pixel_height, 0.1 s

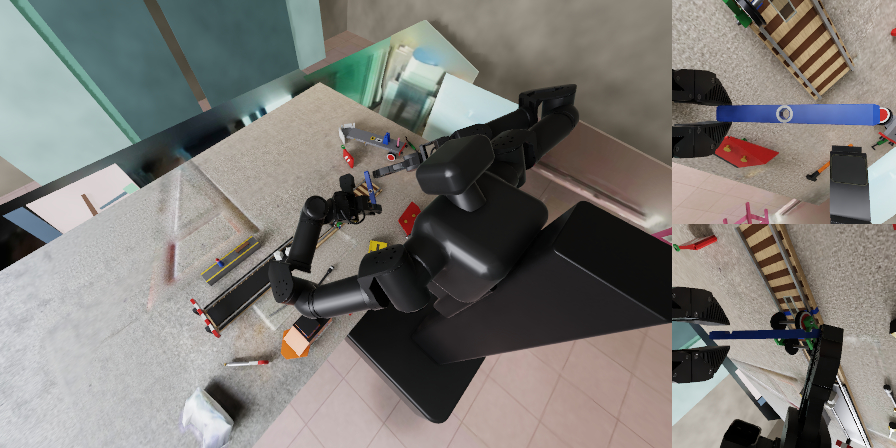R 156 777 703, -83 54 11, -50 -64 -58, 25. L 153 874 595, 54 76 36, 83 -54 -11, 18. Camera 996, -1 85 52, 100 1 0

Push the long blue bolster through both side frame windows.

R382172232501501500501 L376211121500500500482
